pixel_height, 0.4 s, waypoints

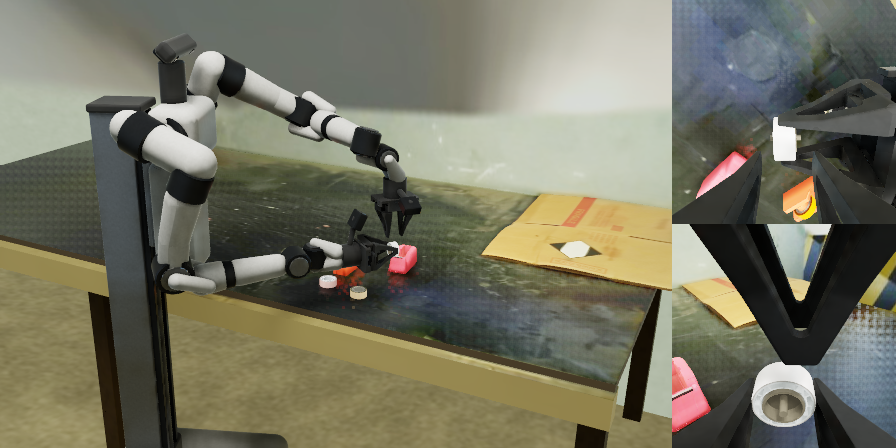R 133 705 1754, 92 0 39, 39 0 -92, 35. L 141 658 1749, 1 100 -4, -94 0 -33, 33. Camera 830, 0 34 94, 100 0 0

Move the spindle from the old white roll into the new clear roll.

R383248128500472500465 L385227175465506494501
